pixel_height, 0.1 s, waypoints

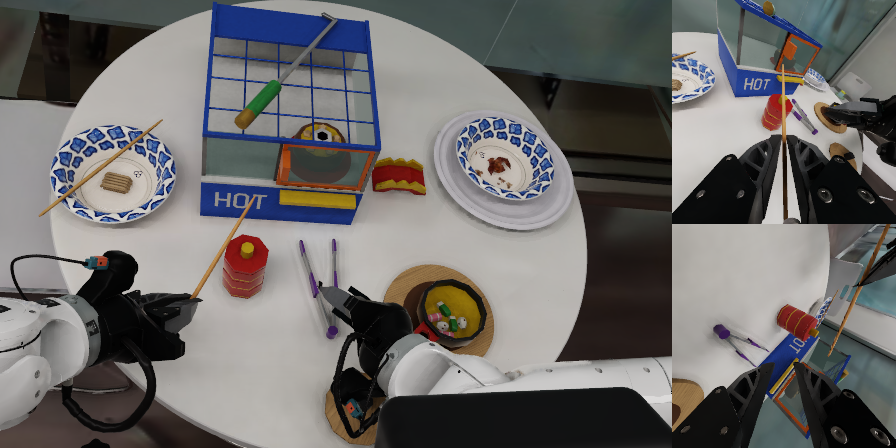R 137 755 370, -54 49 68, -64 -77 4, 22. L -37 739 338, 60 52 61, 80 -41 -44, 4. Camera 856, 16 83 53, 98 -19 0

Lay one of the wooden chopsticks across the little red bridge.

R330293102500500500501 L213304117500500498496
